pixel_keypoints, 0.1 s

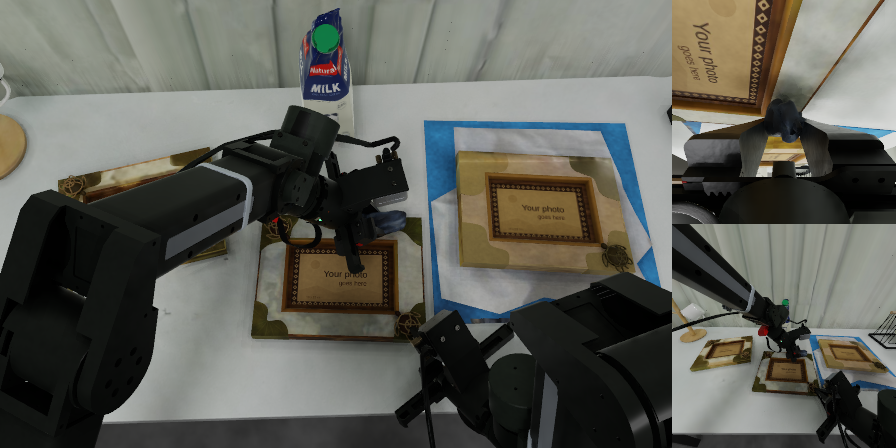R 101 140 681, -51 -43 74, -81 54 -24, 0. L 55 0 737, 64 23 74, -19 -88 44, 28. Camera 702, -2 -44 -90

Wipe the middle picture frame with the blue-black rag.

R648767507588668511576682511 L505476505557504496561524512
